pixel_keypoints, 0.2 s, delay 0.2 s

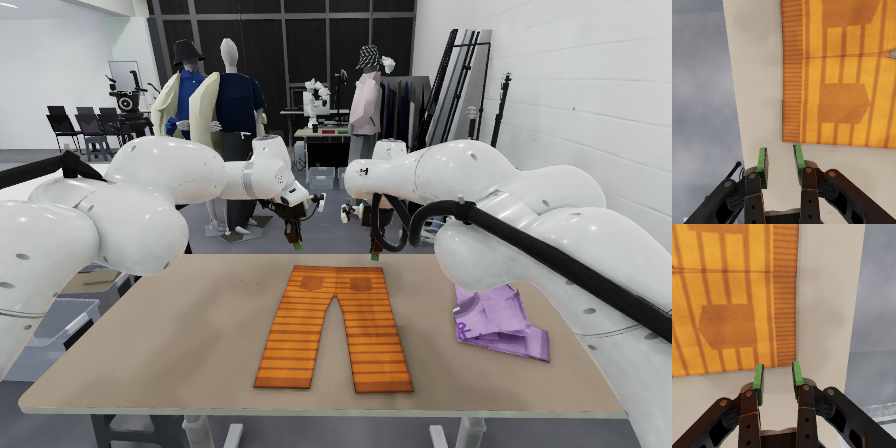R 118 90 1009, -8 89 45, 1 -45 89, 30. L -119 58 1035, 18 82 55, -1 56 -83, 30. Camera 563, -1 -92 -40

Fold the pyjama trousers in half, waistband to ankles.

R543489507538542527537529515 L451472490460528486462512494
